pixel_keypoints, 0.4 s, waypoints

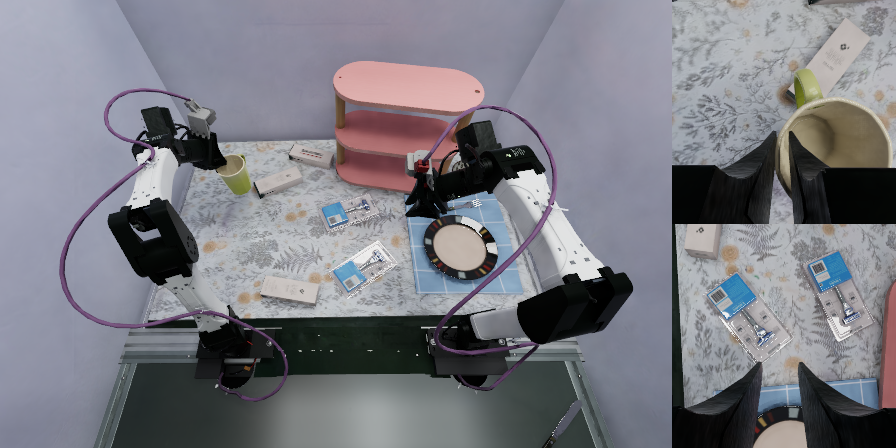R 173 -39 701, -79 22 57, 8 -89 46, 28. L -338 -190 876, 39 -30 87, 90 31 -30, 9. Camera 852, -2 -51 -86

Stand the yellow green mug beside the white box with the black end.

R624454500573491497572460502 L344415547376408549370408544
